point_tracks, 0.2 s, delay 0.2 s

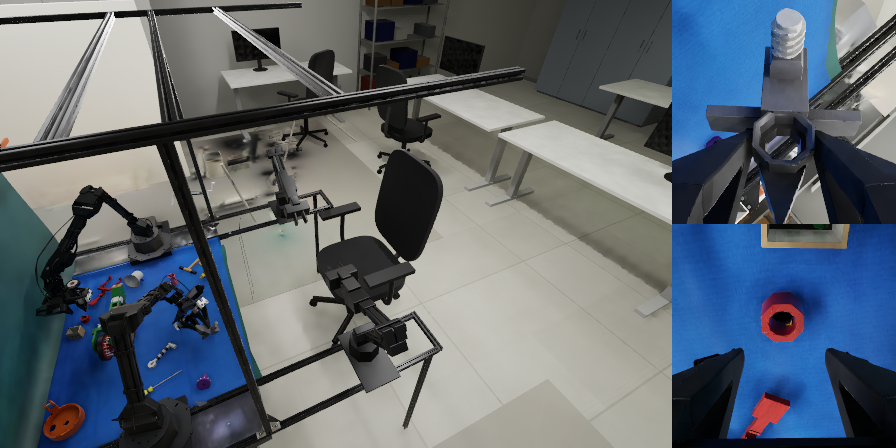R -1042 350 1331, -1 78 63, -96 17 -22, 44. L -497 393 1247, 68 73 5, 72 -66 -23, 30. Camera 1182, 0 -77 -63
0: (62.8, 291.3, 1.255)
1: (87.0, 308.9, 1.338)
2: (69.2, 312.5, 1.324)
10: (182.3, 305.3, 1.240)
11: (208.9, 324.1, 1.241)
12: (200.7, 331.7, 1.252)

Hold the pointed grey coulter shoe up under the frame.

0: (62.9, 291.4, 1.255)
1: (87.2, 308.9, 1.338)
2: (69.1, 312.5, 1.324)
10: (180.2, 303.8, 1.257)
11: (206.3, 322.1, 1.269)
12: (203.3, 325.3, 1.275)
